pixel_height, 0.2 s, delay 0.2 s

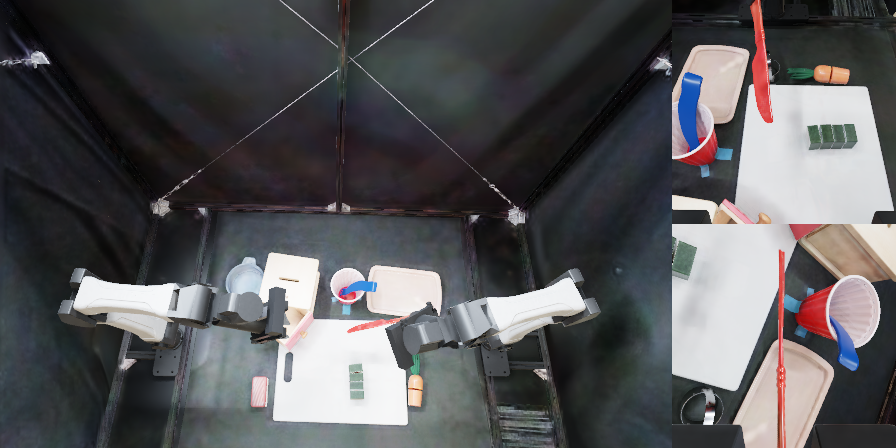R 206 1025 256, -41 85 31, -34 -47 82, 6. L -111 996 213, 77 64 -2, -2 -2 -100, 29. Camera 1246, 1 90 44, 100 -1 0

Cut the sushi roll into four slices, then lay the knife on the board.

R410338185466510518494 L302349191501492503509
